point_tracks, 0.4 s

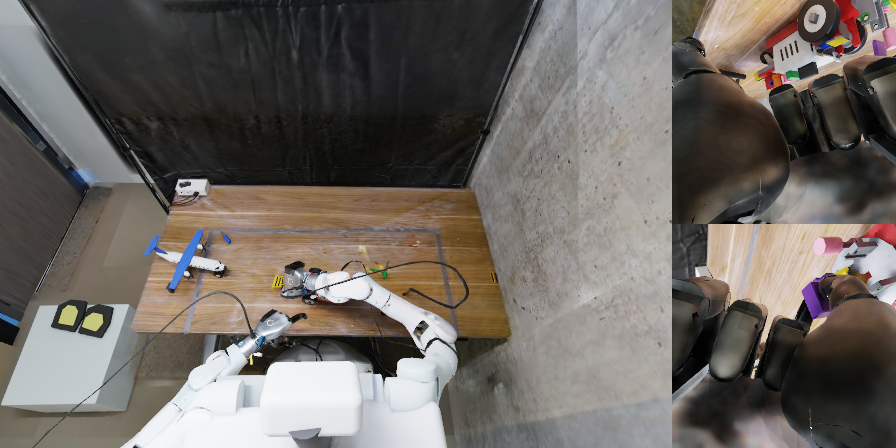R -147 200 1345, 2 -9 100, 98 22 0, 11, tips -24 -151 235, -24 -170 236, -7 -144 142, 13 -146 138, 32 -150 128. L -132 374 1253, 50 33 80, 29 -94 20, 74, tips -42 127 234, -43 215 235, -12 152 144, 5 158 133, 24 162 123. Camera 1373, 2 -55 -83
0: (293.0, 285.2, 1.225)
1: (293.3, 275.9, 1.345)
2: (301.4, 277.7, 1.345)
3: (-0.024, -0.151, 0.235)
4: (-0.024, -0.170, 0.236)
5: (-0.007, -0.144, 0.142)
6: (0.013, -0.146, 0.138)
7: (0.032, -0.150, 0.128)
10: (277.0, 326.7, 1.156)
11: (302.7, 316.7, 1.262)
12: (294.4, 343.2, 1.243)
13: (-0.042, 0.127, 0.234)
14: (-0.043, 0.215, 0.235)
15: (-0.012, 0.152, 0.144)
16: (0.005, 0.158, 0.133)
17: (0.024, 0.162, 0.123)

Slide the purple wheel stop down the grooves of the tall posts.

0: (291.7, 283.7, 1.238)
1: (295.6, 271.7, 1.355)
2: (300.7, 272.6, 1.354)
10: (277.0, 326.6, 1.157)
11: (302.7, 316.4, 1.262)
12: (294.3, 343.4, 1.243)
13: (-0.042, 0.128, 0.234)
